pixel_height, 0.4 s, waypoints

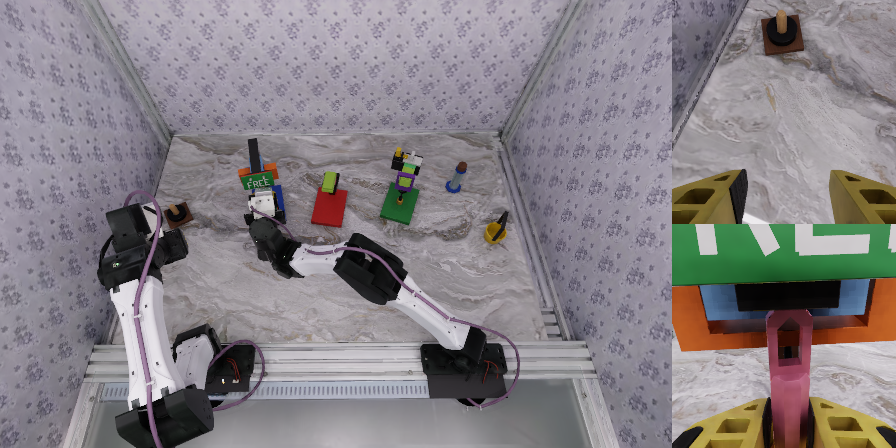R -205 828 582, -18 0 98, 98 3 18, 16. L -392 747 381, -23 79 57, 93 0 37, 43. Camera 957, -1 86 50, 100 1 0

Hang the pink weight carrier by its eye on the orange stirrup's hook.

R264197114499500496484 L166245210500500500499
